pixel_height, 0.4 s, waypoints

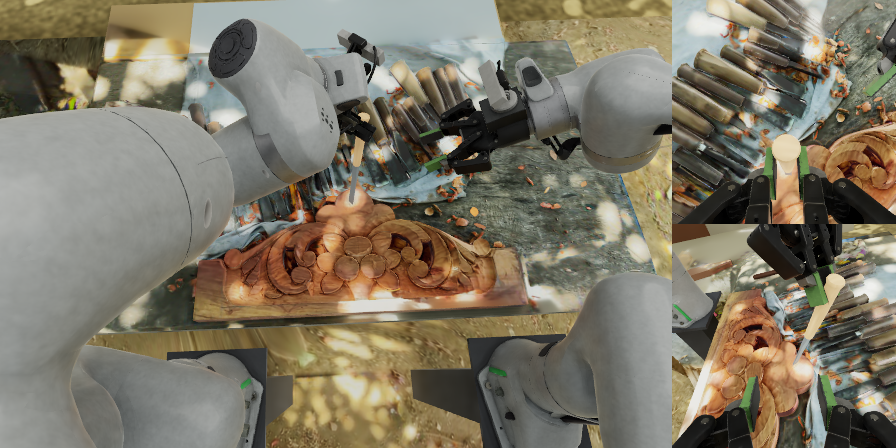R 166 633 370, -88 47 -12, -6 14 99, 55. L 42 624 411, 45 85 28, 74 -18 -64, 21. Camera 862, 0 94 34, 100 0 0

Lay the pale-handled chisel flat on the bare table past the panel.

R400152214507467517495 L360147254527519493479
